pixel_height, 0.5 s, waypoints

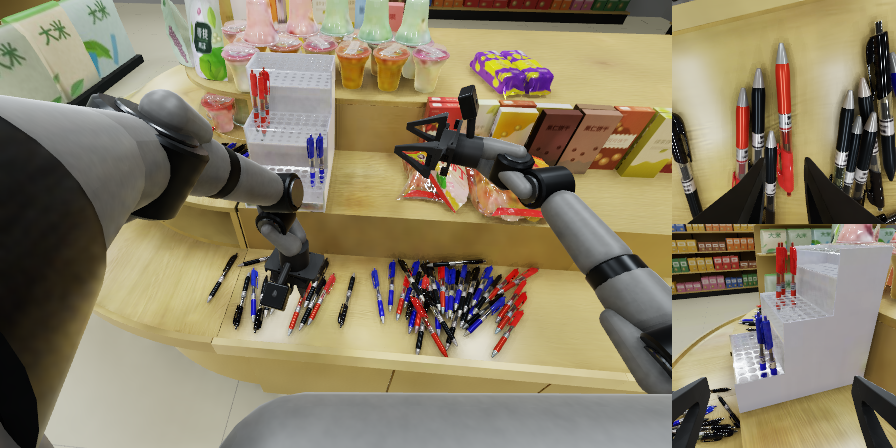R 136 339 558, -92 0 38, 38 1 92, 89. L -79 597 385, -2 100 -10, -96 1 29, 24. Base. Camera 663, 0 72 70, 100 0 0

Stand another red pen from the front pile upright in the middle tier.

R407138325500501500500 L296290062502499501494 B500500499
